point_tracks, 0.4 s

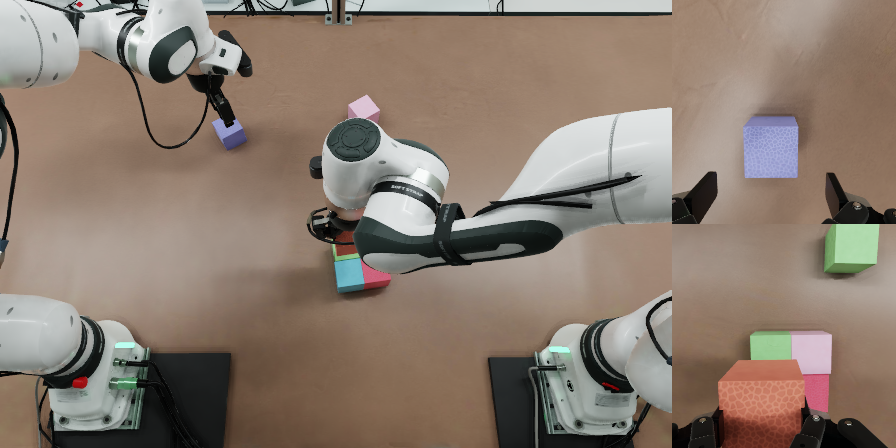R 26 23 891, 1 37 93, 99 -14 5, 57. L -282 -273 1079, 2 40 92, 54 77 -35, 89. Camera 1022, 0 -36 -93
0: (349.9, 211.8, 0.780)
1: (330.0, 237.9, 0.890)
2: (367.3, 232.5, 0.893)
10: (207.3, 79.1, 0.970)
11: (231.6, 128.7, 1.060)
12: (211.7, 98.6, 1.099)

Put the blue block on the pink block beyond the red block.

0: (349.6, 210.9, 0.781)
1: (339.4, 235.5, 0.891)
2: (357.2, 233.0, 0.893)
10: (209.4, 79.8, 0.975)
11: (232.7, 128.1, 1.070)
12: (212.3, 97.2, 1.103)
